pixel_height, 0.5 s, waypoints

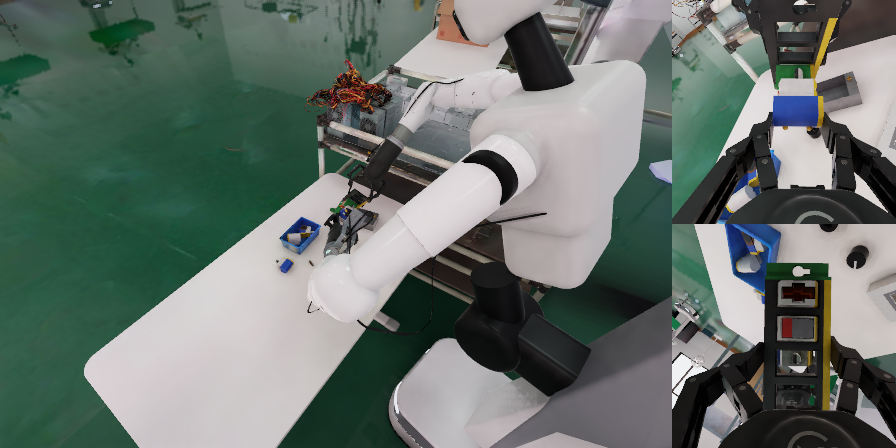R 72 795 905, -57 69 -44, 82 48 -31, 64. L 32 818 828, 13 35 93, 82 48 -30, 48. Camera 997, 0 71 70, 100 0 0

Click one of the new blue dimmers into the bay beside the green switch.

R356199201500500500484 L347214187500500500484
